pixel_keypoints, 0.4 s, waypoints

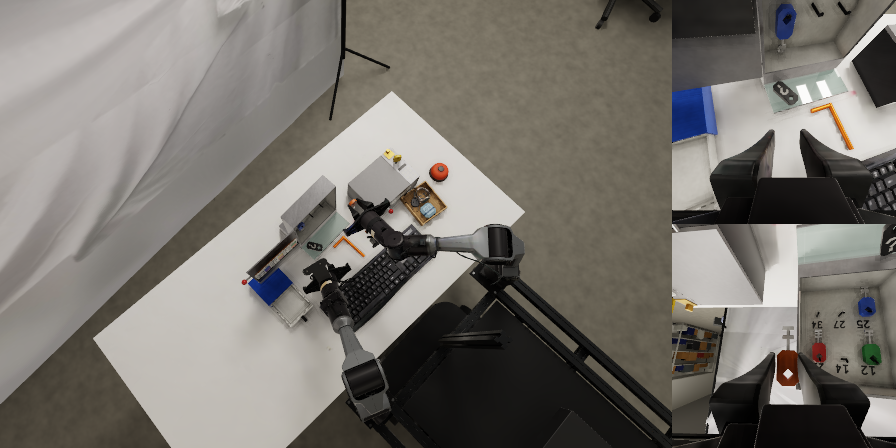R 58 -56 1277, -50 -53 69, -80 58 -13, 25. L -40 147 1354, -16 -34 93, 88 -48 -3, 30. Camera 1434, -1 -28 -96

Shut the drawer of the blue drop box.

R521515500502480497494491497 L484619491484595497475606495
